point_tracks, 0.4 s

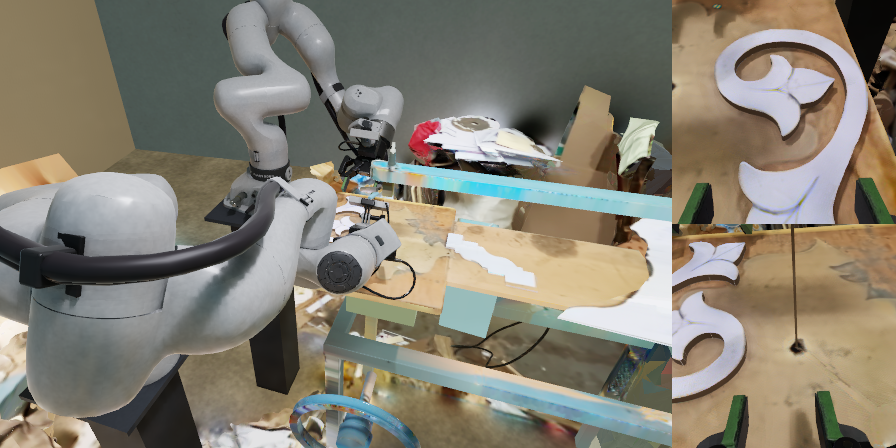R 77 46 1006, 21 -9 97, 97 16 -20, 39. L 61 -86 1208, -32 90 -29, -92 -22 33, 78. Camera 652, 0 -83 -56
0: (361.3, 251.4, 0.889)
1: (356.9, 241.5, 1.012)
2: (381.8, 245.7, 1.000)
10: (370.6, 156.5, 1.243)
11: (341.5, 189.8, 1.224)
12: (374.5, 196.8, 1.192)

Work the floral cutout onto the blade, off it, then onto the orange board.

0: (363.3, 254.9, 0.902)
1: (356.9, 243.4, 1.024)
2: (382.0, 246.4, 1.014)
10: (371.8, 159.8, 1.247)
11: (341.4, 192.0, 1.233)
12: (373.3, 200.0, 1.196)
